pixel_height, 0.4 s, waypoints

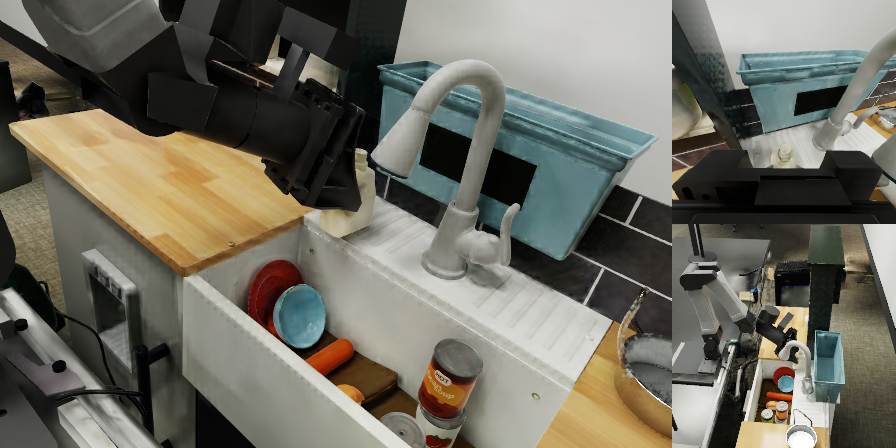R 44 251 470, 81 37 46, 50 -2 -87, 30. Camera 442, 8 52 85, 99 -15 0

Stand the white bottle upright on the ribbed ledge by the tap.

R350193192504497496470
